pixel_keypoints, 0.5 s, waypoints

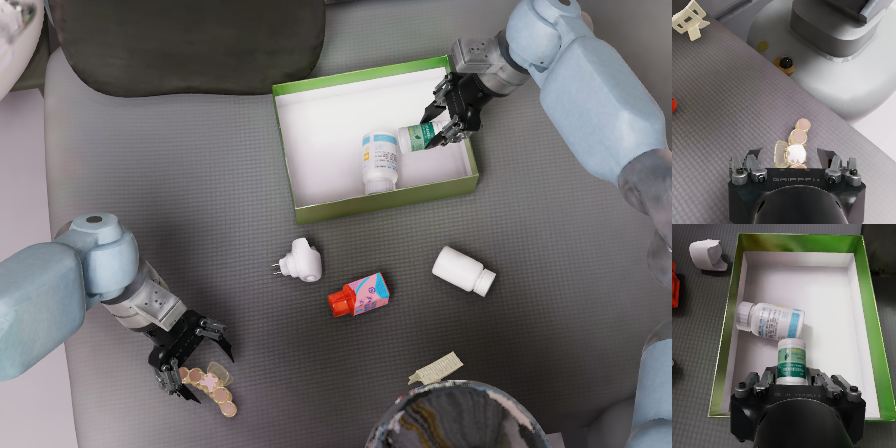R 136 -135 1590, -44 38 81, -19 -92 33, 38. L -169 216 1469, 39 60 70, -60 74 -30, 71. Camera 1477, 0 -38 -92

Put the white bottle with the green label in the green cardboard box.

R632316507594403505585343508 L342667505364769506402701504
